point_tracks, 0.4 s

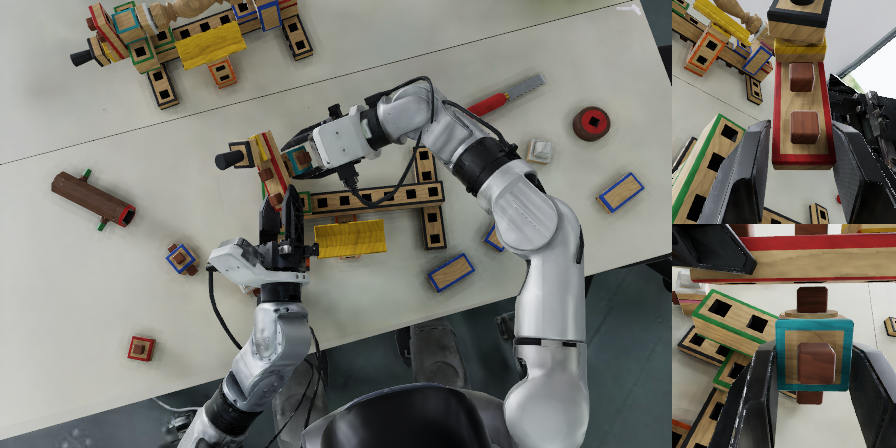R -52 -79 718, -86 29 42, -37 -92 -13, 31. L -69 -34 685, -2 -97 24, 73 -18 -66, 31. Camera 834, 0 -17 -99
0: (378.9, 128.3, 0.668)
1: (302.8, 180.7, 0.721)
2: (287.6, 143.3, 0.715)
10: (279.5, 294.3, 0.657)
11: (293.6, 191.4, 0.668)
12: (265.9, 200.3, 0.702)

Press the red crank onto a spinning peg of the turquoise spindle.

0: (376.9, 129.2, 0.665)
1: (295.8, 170.3, 0.716)
2: (289.9, 155.6, 0.713)
10: (279.6, 294.4, 0.657)
11: (285.0, 194.5, 0.679)
12: (274.2, 197.9, 0.692)
